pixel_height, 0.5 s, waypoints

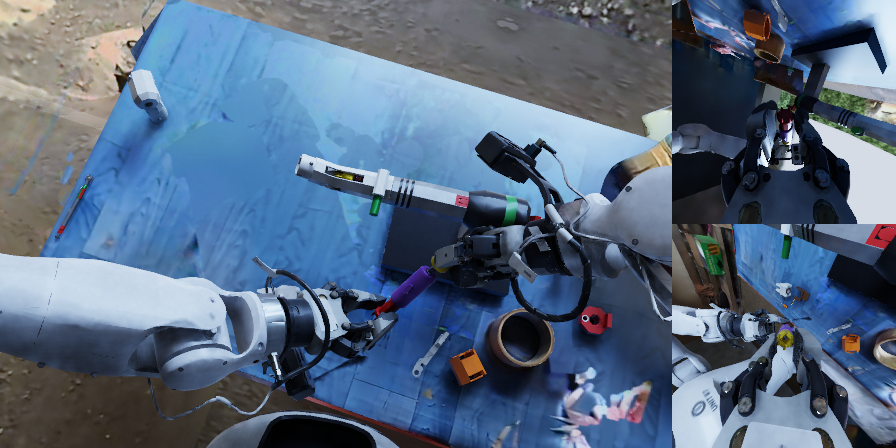R 132 614 153, -67 74 6, 74 67 2, 22. L 59 693 101, 87 47 15, -33 32 89, 23. Camera 857, 0 95 31, 100 0 0

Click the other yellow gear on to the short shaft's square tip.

R438270231500500500478 L381315163500500500477
